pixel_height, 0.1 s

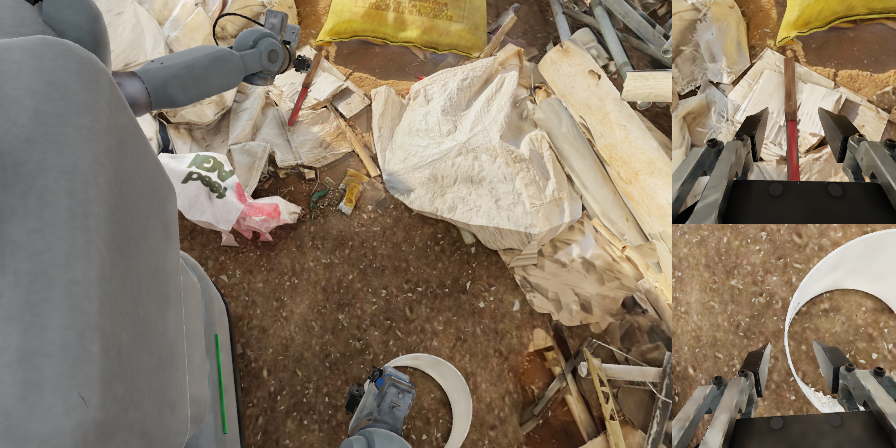R 67 897 136, 6 90 44, 91 13 -39, 45. L -94 865 926, 20 71 67, 96 0 -29, 50. Camera 1008, 0 88 47, 100 0 0

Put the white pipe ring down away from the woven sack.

R373400156500499500501 L299064142500500500501
